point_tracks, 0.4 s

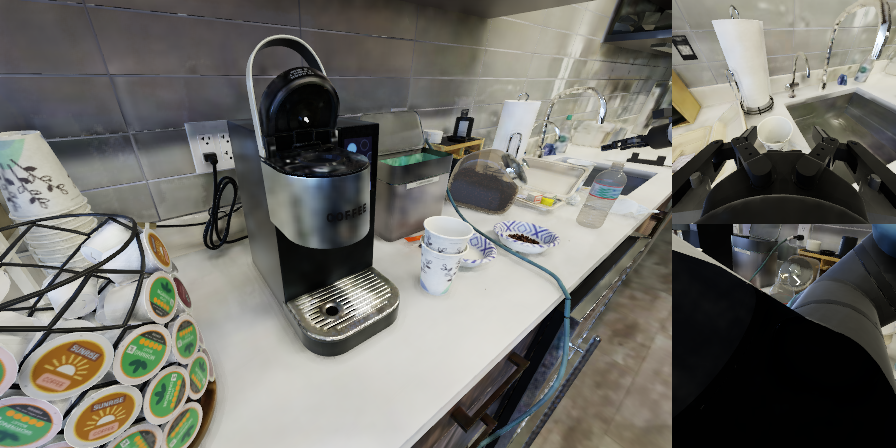R 1002 -275 964, -21 0 98, 97 -10 21, 85. Camera 397, 0 -88 -47
0: (659.8, 137.2, 0.847)
1: (602.4, 148.4, 0.953)
2: (624.3, 147.2, 0.975)

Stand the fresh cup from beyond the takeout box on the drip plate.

0: (663.0, 136.7, 0.843)
1: (604.8, 148.1, 0.948)
2: (626.0, 146.4, 0.972)
